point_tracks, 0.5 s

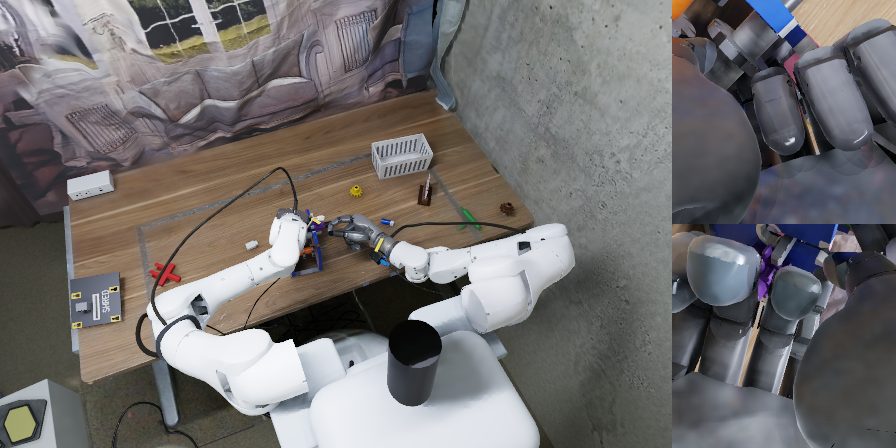R -22 19 1313, -98 19 6, 2 42 -91, 0, tips -40 -162 224, -40 -167 224, -8 -128 156, 13 -124 144, 20 -139 139. L -111 43 1355, -12 66 74, -30 -74 61, 17, tips -50 158 222, -50 183 223, -16 144 139, 0 148 130, 17 150 127. Camera 1238, 0 -55 -83
0: (368.3, 222.7, 1.305)
1: (328.6, 228.8, 1.322)
2: (328.6, 231.7, 1.303)
3: (-0.040, -0.162, 0.224)
4: (-0.040, -0.167, 0.224)
5: (-0.008, -0.128, 0.156)
6: (0.013, -0.124, 0.144)
7: (0.020, -0.139, 0.139)
10: (302.2, 211.4, 1.266)
11: (298.3, 233.5, 1.366)
12: (301.3, 242.6, 1.344)
13: (-0.050, 0.158, 0.222)
14: (-0.050, 0.183, 0.223)
15: (-0.016, 0.144, 0.139)
16: (0.000, 0.148, 0.130)
17: (0.017, 0.150, 0.127)

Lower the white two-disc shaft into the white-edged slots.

0: (368.3, 222.7, 1.305)
1: (328.5, 228.8, 1.322)
2: (328.6, 231.7, 1.303)
3: (-0.040, -0.162, 0.225)
4: (-0.040, -0.166, 0.224)
10: (302.4, 211.4, 1.268)
11: (299.2, 235.6, 1.363)
12: (300.8, 240.5, 1.351)
